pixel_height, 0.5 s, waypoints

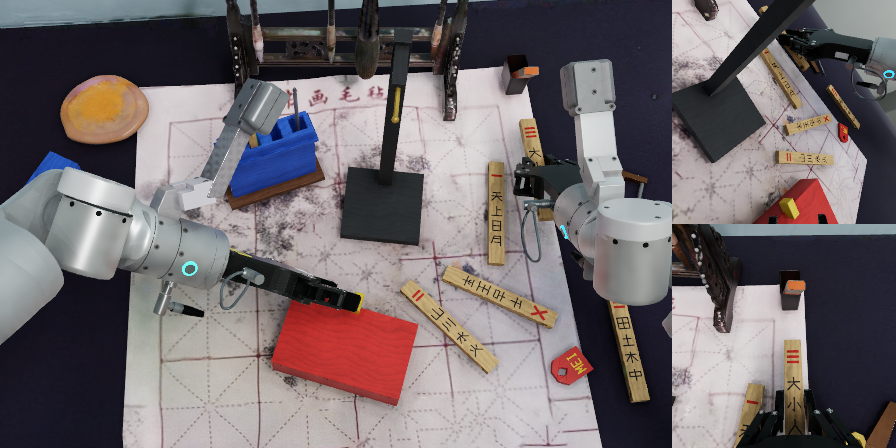R 233 772 425, -5 70 71, 100 -1 9, 17. L -1 736 256, 79 62 -3, 52 -68 -52, 39. Camera 808, 0 91 41, 100 0 0

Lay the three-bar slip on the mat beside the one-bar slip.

R540162036498502501483 L336295072500499500501
